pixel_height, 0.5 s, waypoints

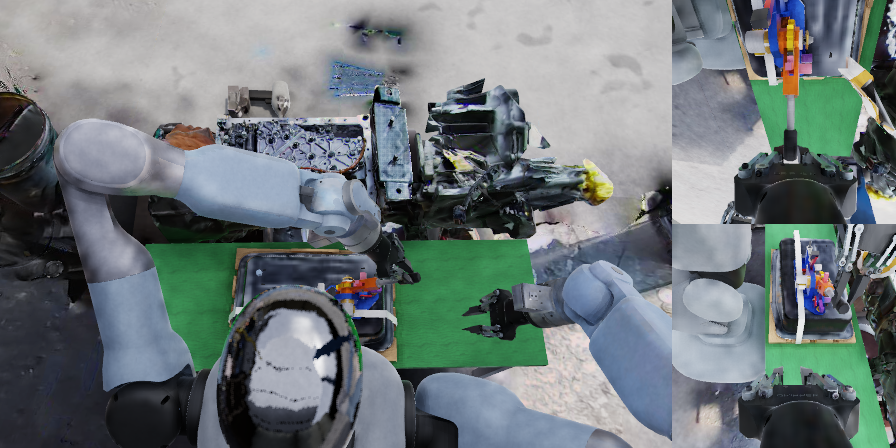R 273 1016 212, -45 89 4, 3 -4 100, 26. L 165 1005 301, 56 81 -18, 12 14 98, 20. Camera 1726, 1 92 38, 100 -1 0

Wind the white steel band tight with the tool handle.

R466322710500499499501 L410278720500500499525
